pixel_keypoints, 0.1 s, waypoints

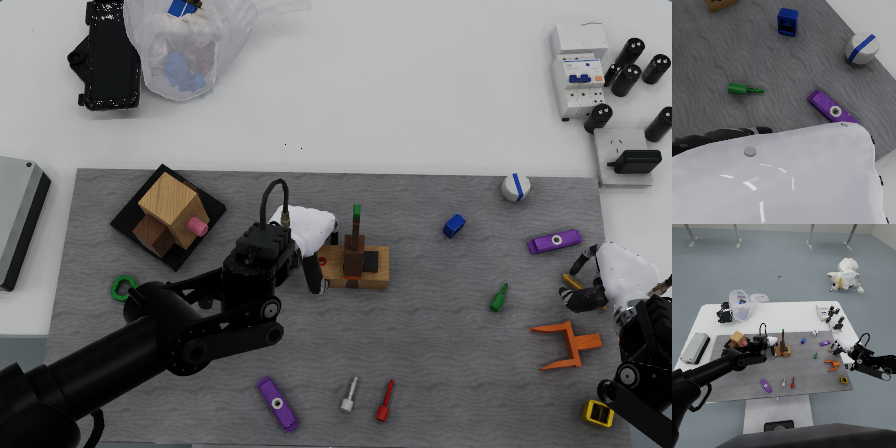R 317 77 930, -57 -4 82, 51 -80 32, 23, tips -56 114 185, -63 163 203, -63 120 151, -83 124 141, -103 129 132. L -9 56 957, 46 53 71, 18 -84 51, 52, tips 35 104 188, 38 190 198, 43 127 147, 64 131 139, 85 135 132. Camera 977, 0 -36 -93

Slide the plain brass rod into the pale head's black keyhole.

R820602502731603503742570501t500499500i500500500m500500500 L450494499495549487492573512t500500500i500500500m500500500
